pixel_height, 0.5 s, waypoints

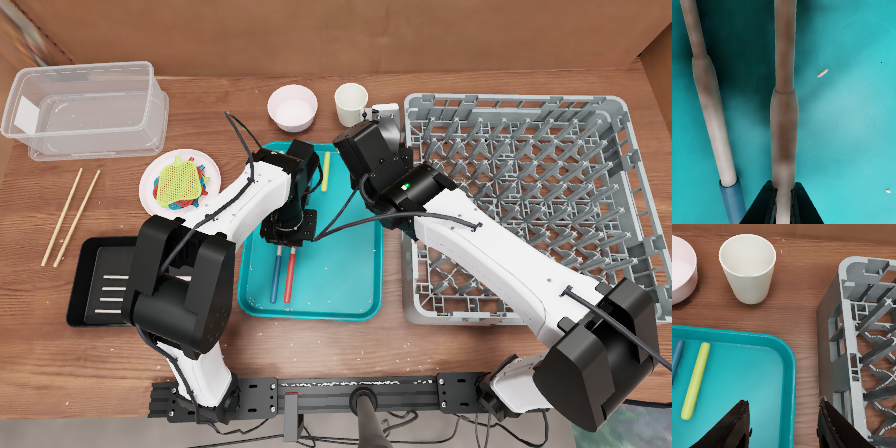R 74 593 348, 6 67 74, 99 -10 1, 31. L -93 746 223, 0 98 -17, 100 -1 -8, 8. Camera 793, 0 94 33, 100 1 0

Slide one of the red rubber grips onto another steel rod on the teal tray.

R380156167487510512501 L292248023497498501492
